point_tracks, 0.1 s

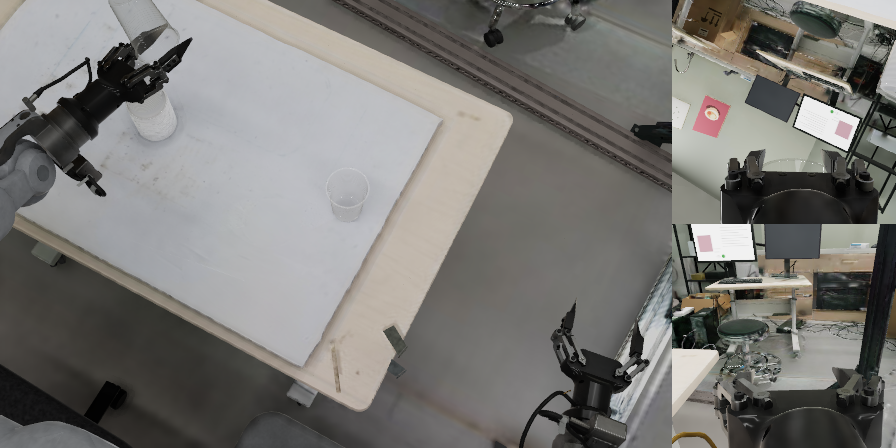R 392 129 1147, 33 -76 56, 94 32 -11, 88. L -235 -272 1140, 68 -69 24, -67 -46 58, 63. Camera 1271, 0 -33 -94
0: (593.7, 384.6, 1.079)
1: (569.6, 300.2, 1.153)
2: (642.1, 325.0, 1.141)
10: (111.4, 90.0, 1.111)
11: (158.3, 27.4, 1.164)
12: (189.8, 45.5, 1.116)

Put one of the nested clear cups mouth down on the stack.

10: (82.1, 81.0, 1.112)
11: (127.5, 14.2, 1.157)
12: (163.1, 41.5, 1.127)
